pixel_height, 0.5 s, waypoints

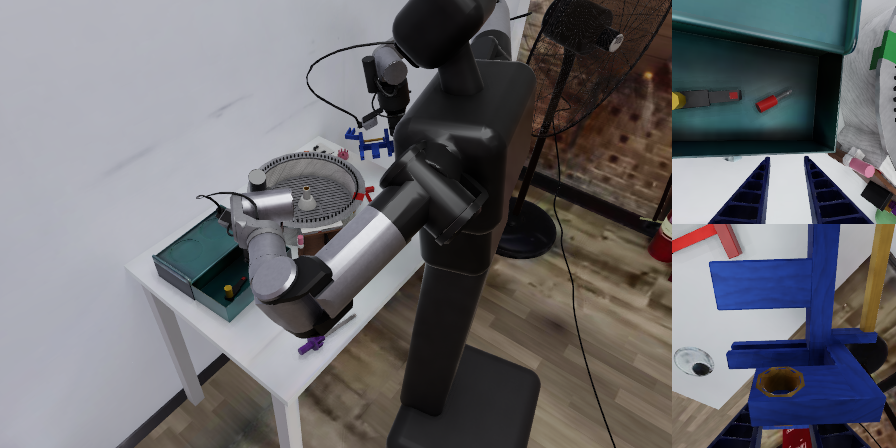R 209 914 1283, 16 99 0, -2 1 100, 33. L -169 927 855, -13 89 43, 47 -33 82, 31. Camera 1044, 0 70 72, 100 -1 0

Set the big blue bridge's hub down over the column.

R390140165497481504467 L262237141512495480499
